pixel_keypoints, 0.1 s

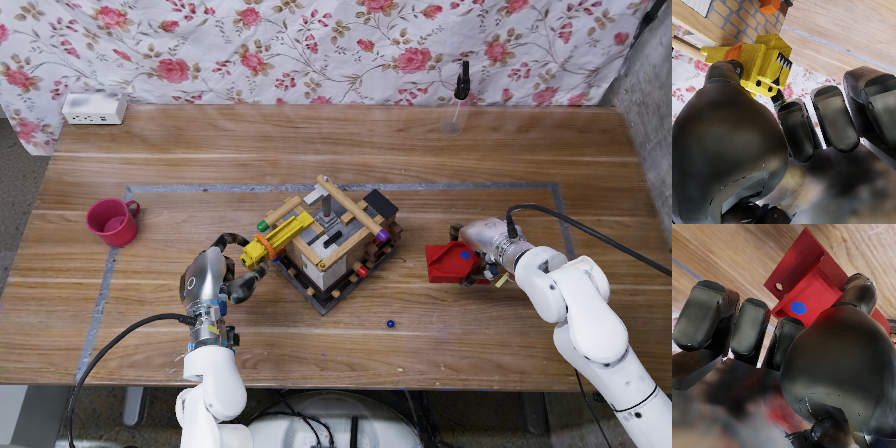R 242 75 970, -15 52 84, 2 85 -52, 72, tips -6 -131 242, -9 -222 241, 9 -150 145, 31 -152 139, 49 -153 126. L -148 54 927, 54 -26 80, -75 -59 31, 34, tips -34 150 227, -34 196 225, -17 159 128, 3 163 122, 21 171 111. Camera 1041, 0 -49 -87

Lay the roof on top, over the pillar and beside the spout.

R633475473603511463609545487m500500500 L370578500414539494422549506t500500500
